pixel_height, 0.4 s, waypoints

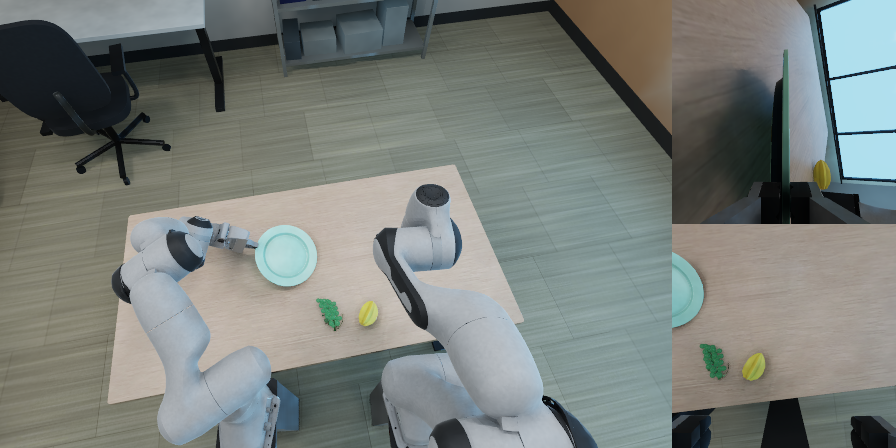R 196 913 435, 0 100 1, 100 0 6, 78. L -326 1262 630, 92 37 -11, 35 -92 -16, 5. Camera 1358, -1 87 50, 100 1 0

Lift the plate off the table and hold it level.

R410252445500500500501 L255246095499500500495
